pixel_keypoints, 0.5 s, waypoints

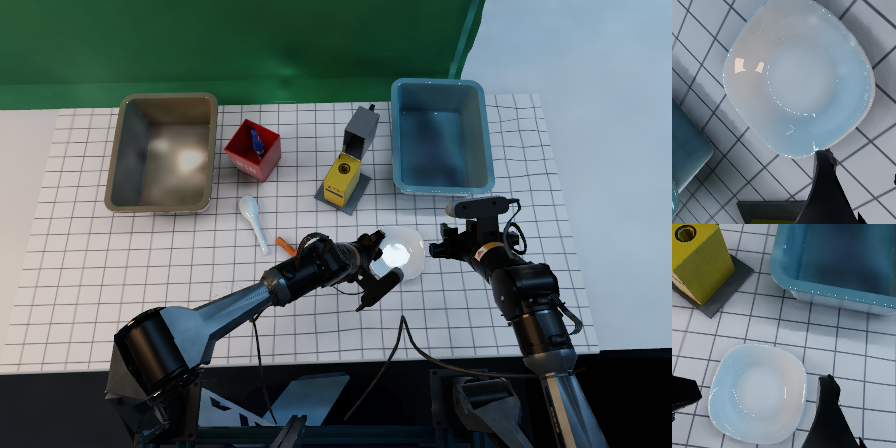R 218 7 710, -10 -35 93, 99 -14 6, 39. L 62 70 807, 36 5 93, -70 68 23, 39. Camera 878, 1 -33 -94

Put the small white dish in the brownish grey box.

R651548500603509500637503500 L517562499522574501546547500
